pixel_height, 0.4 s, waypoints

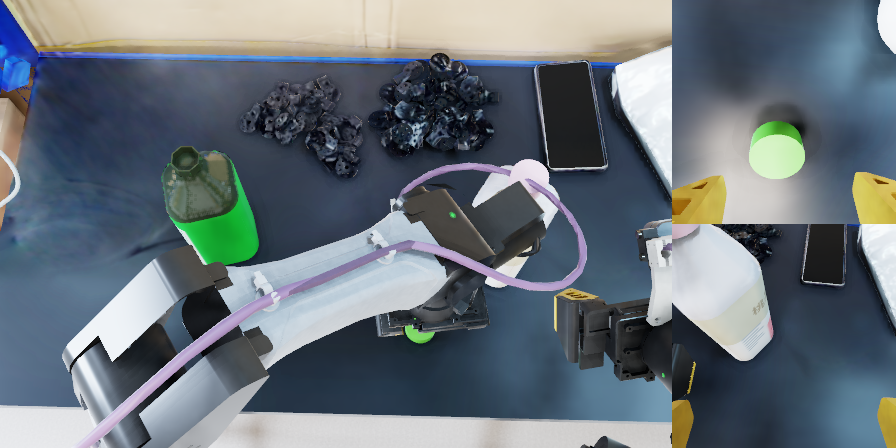R 238 626 177, -12 69 71, 99 1 15, 90. L 70 763 194, 3 100 2, 100 -4 9, 60. Camera 815, -4 93 37, 100 4 0

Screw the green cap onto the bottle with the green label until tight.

R632280200507499498501 L419317052496497504499
